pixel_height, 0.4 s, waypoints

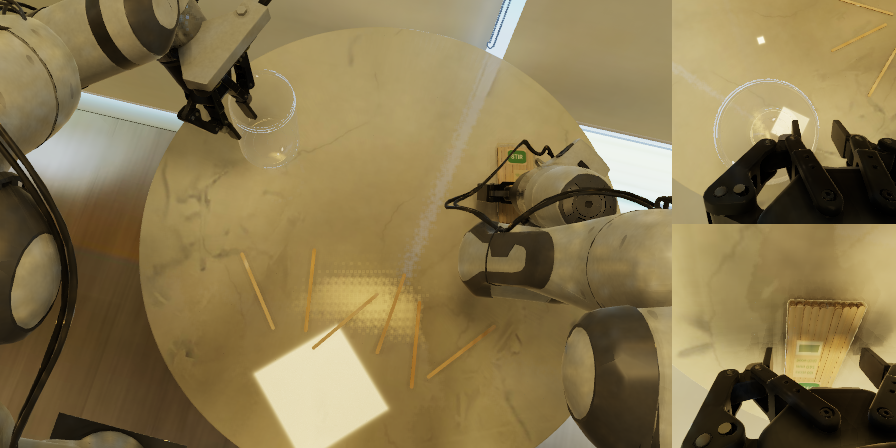R 301 1090 419, 1 92 40, -100 0 3, 87. L -142 945 473, 38 88 -28, -55 -3 -84, 37. Camera 1099, 0 95 32, 100 0 0

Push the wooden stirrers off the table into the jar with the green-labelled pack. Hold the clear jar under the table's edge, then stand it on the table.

R519191011500499500500 L242125149504501500501
